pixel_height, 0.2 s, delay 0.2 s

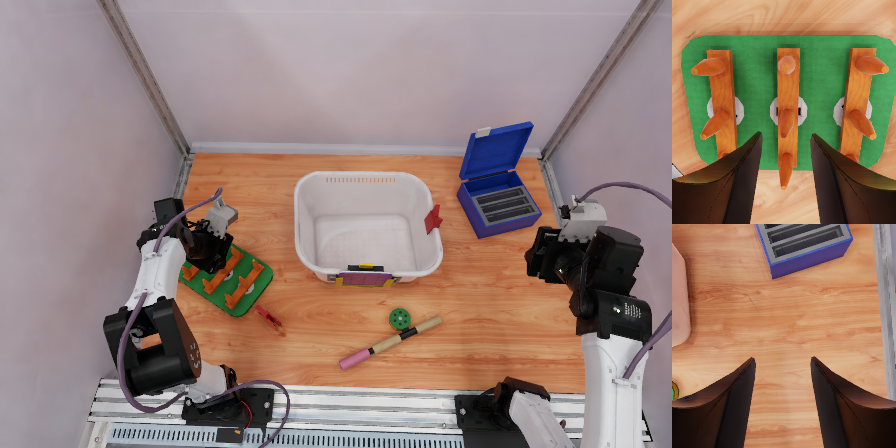R 404 709 343, 5 58 81, 100 0 -7, 44. L -310 877 418, 26 87 43, 84 1 -54, 38. Camera 970, -1 86 51, 100 1 0

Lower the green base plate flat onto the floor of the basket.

R541255261500500500499 L220265059500500500501
